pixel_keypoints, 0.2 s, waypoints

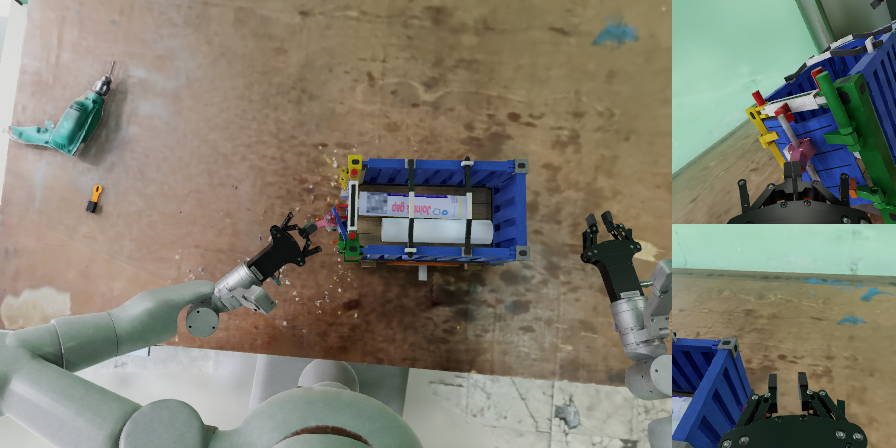R 441 -3 898, -14 -92 37, 99 -14 4, 20. L -47 7 997, 78 -62 -1, 59 74 32, 0. Camera 1150, 0 -12 -99

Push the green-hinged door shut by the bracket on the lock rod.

R786600500752500501773496500 L430557503483503503477491503
